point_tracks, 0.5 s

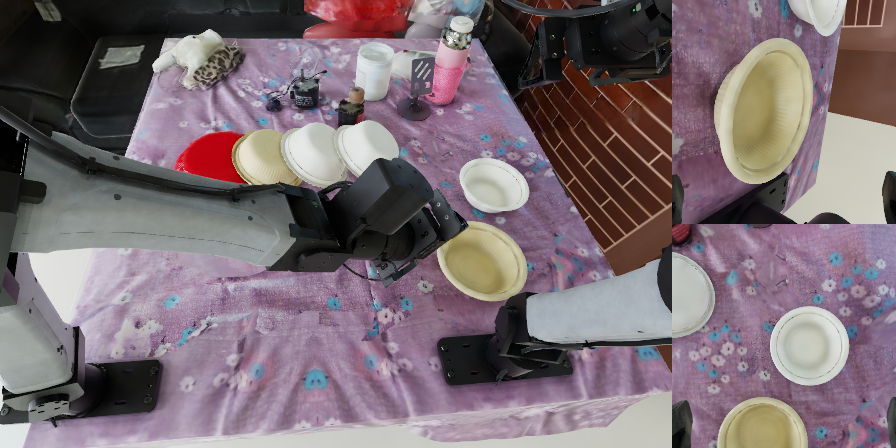R 293 -190 447, -10 8 99, 99 -6 10, 98. L 145 27 513, 74 8 67, 58 -59 -56, 98. Camera 561, 5 -55 -83
0: (657.0, 13.6, 0.328)
1: (519.6, 77.7, 0.441)
2: (604.4, 76.1, 0.453)
10: (381.3, 238.0, 0.433)
11: (465.0, 218.8, 0.480)
12: (406.3, 263.3, 0.546)

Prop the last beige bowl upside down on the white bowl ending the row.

0: (657.1, 13.5, 0.328)
1: (519.6, 77.5, 0.441)
2: (604.4, 76.0, 0.453)
10: (386.4, 242.0, 0.431)
11: (470.5, 224.8, 0.478)
12: (410.5, 269.6, 0.543)
